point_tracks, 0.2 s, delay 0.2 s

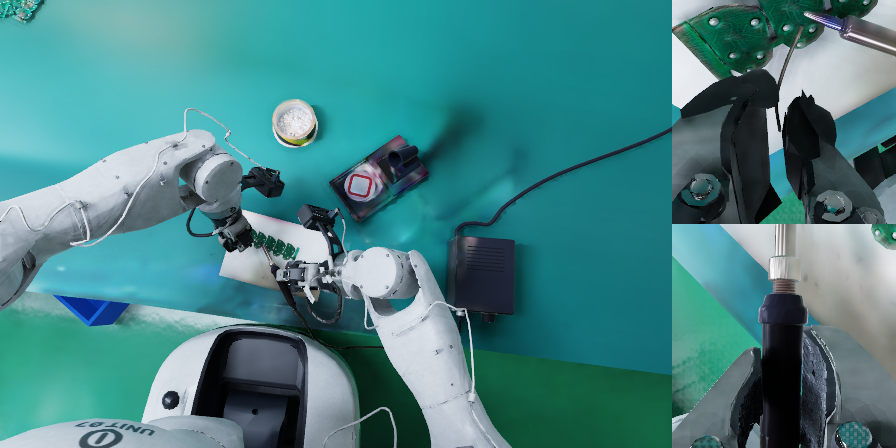R -100 98 887, -77 6 63, 63 13 76, 14. L -184 42 920, 7 53 85, 72 55 -41, 2. Camera 945, 0 -17 -99
0: (331.6, 276.0, 0.811)
1: (276.5, 275.2, 0.874)
2: (289.4, 276.1, 0.900)
10: (225.2, 211.5, 0.818)
11: (245.6, 248.5, 0.915)
12: (238.4, 242.0, 0.924)

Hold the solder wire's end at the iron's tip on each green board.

0: (331.5, 276.1, 0.811)
1: (279.2, 275.3, 0.880)
2: (286.8, 275.9, 0.895)
10: (226.3, 212.6, 0.821)
11: (246.0, 249.3, 0.918)
12: (239.5, 243.4, 0.926)
